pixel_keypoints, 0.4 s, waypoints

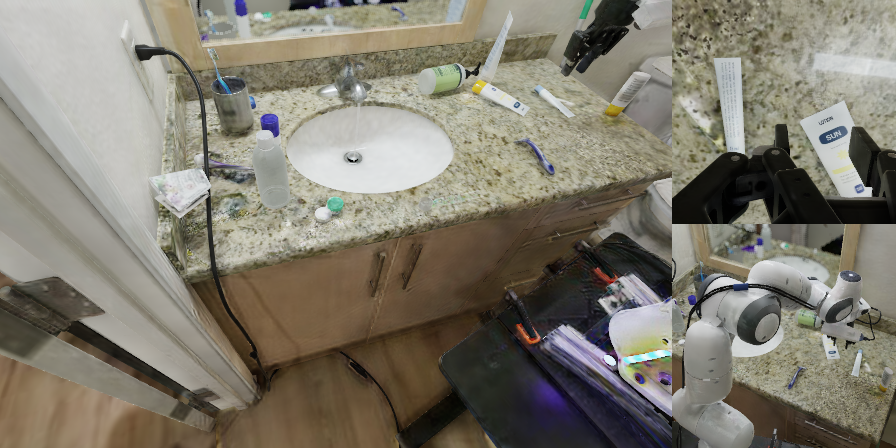R 571 -371 778, -6 53 85, -94 26 -23, 44. Camera 509, 3 -61 -79

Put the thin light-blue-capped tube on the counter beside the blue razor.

R781164569751240558735245558
